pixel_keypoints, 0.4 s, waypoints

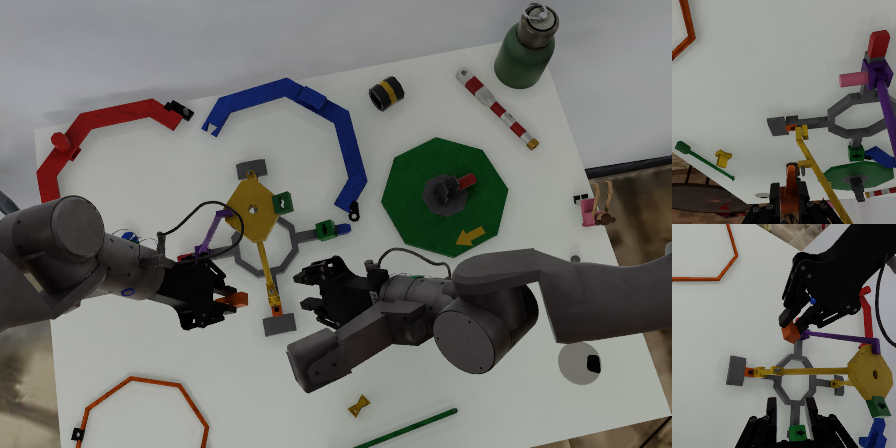R -34 80 828, -67 -3 74, -25 -93 -26, 26. L -135 94 848, 50 28 82, -3 -94 35, 15. Camera 960, 0 -31 -95

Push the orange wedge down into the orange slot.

R541622505470624500449587477 L319575499390595495390618501
